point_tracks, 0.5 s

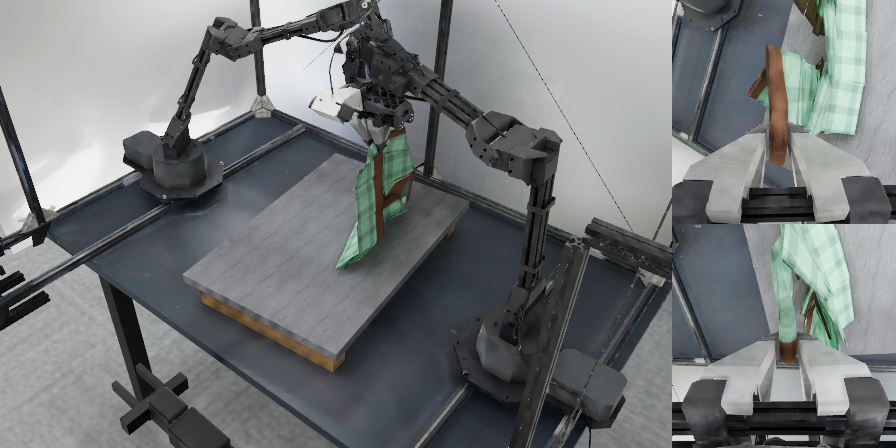R 74 -146 1224, 14 75 64, -75 -34 57, 12. L 112 -235 1338, 21 97 8, -87 15 46, 12. Camera 989, 0 -79 -62
0: (368.9, 88.0, 1.147)
1: (382.9, 147.7, 1.215)
2: (369.6, 143.1, 1.233)
10: (379.2, 48.9, 1.329)
11: (384.2, 109.7, 1.345)
12: (398.6, 106.1, 1.331)

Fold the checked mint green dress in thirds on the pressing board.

0: (369.2, 87.5, 1.146)
1: (380.6, 146.3, 1.218)
2: (372.2, 143.3, 1.229)
10: (377.9, 47.0, 1.327)
11: (386.2, 107.2, 1.340)
12: (395.1, 104.7, 1.330)
